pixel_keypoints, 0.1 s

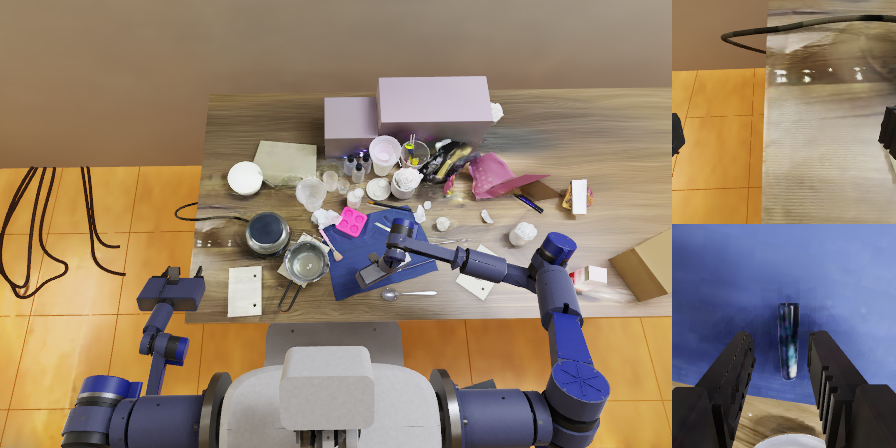R 126 152 1311, -6 27 96, 88 -44 18, 22. L -432 133 1231, 0 -49 87, 100 0 0, 82. Camera 1310, 0 -35 -94

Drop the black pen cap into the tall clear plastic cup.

R548565503536578504546571502 L337611501
